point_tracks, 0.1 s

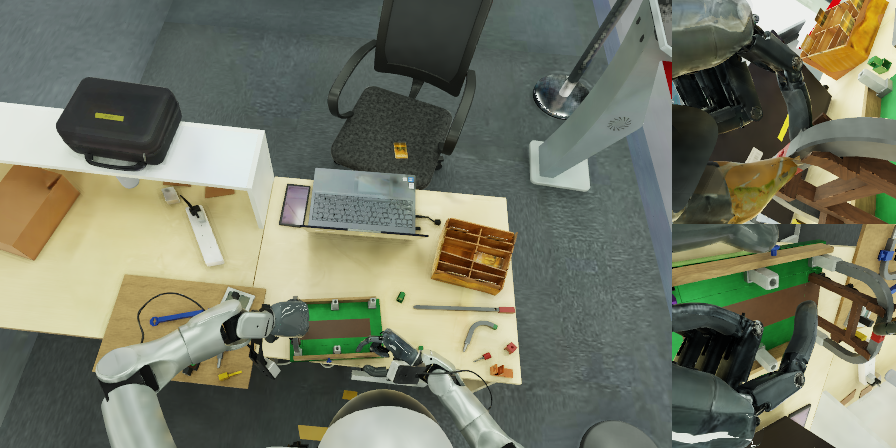R 69 339 1127, -92 35 15, -35 -94 4, 35, tips 26 107 127, 18 148 136, 2 107 74, -19 110 78, -39 109 74. L -108 259 1181, -3 -7 100, -100 5 -2, 12, tips 56 -118 110, 55 -138 127, 28 -105 68, 7 -114 72, -12 -119 68. Camera 1320, 1 -46 -89
0: (409.1, 344.3, 1.109)
1: (367.5, 369.8, 1.126)
2: (359.7, 348.9, 1.128)
3: (0.026, 0.107, 0.127)
4: (0.018, 0.148, 0.136)
5: (0.002, 0.107, 0.074)
6: (-0.019, 0.110, 0.078)
7: (-0.039, 0.109, 0.074)
10: (291.6, 337.4, 1.061)
11: (288.7, 323.2, 1.180)
12: (301.0, 322.6, 1.181)
13: (0.056, -0.118, 0.110)
14: (0.055, -0.138, 0.127)
15: (0.028, -0.105, 0.068)
16: (0.007, -0.114, 0.072)
17: (-0.012, -0.119, 0.068)

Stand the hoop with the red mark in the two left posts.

0: (409.2, 344.3, 1.109)
1: (367.9, 370.7, 1.126)
2: (359.4, 347.8, 1.128)
3: (0.027, 0.107, 0.127)
10: (291.6, 337.9, 1.062)
11: (285.5, 323.9, 1.181)
12: (304.2, 322.9, 1.182)
13: (0.055, -0.114, 0.113)
14: (0.057, -0.144, 0.129)
